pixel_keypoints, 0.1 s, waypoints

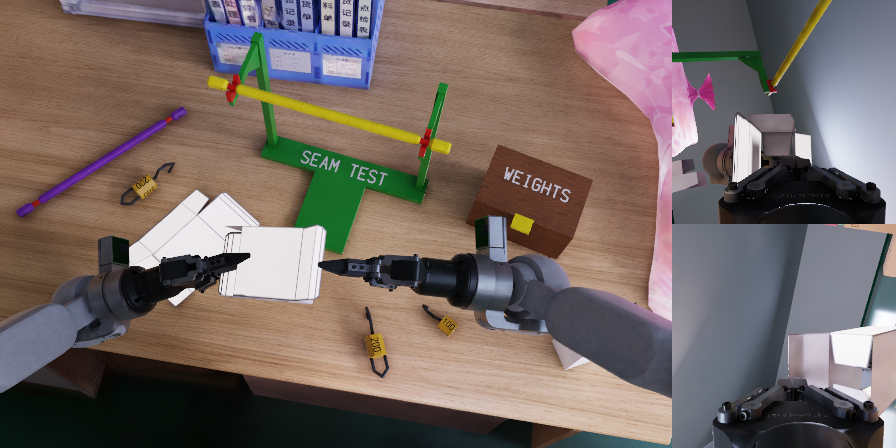R -14 50 930, -96 -13 -26, -28 13 95, 1. L -121 43 1010, 88 -28 -38, -44 -18 -88, 2. Camera 1163, 0 -39 -92

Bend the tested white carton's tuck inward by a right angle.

R568575513485557502481558497 L339581500407546503414549499
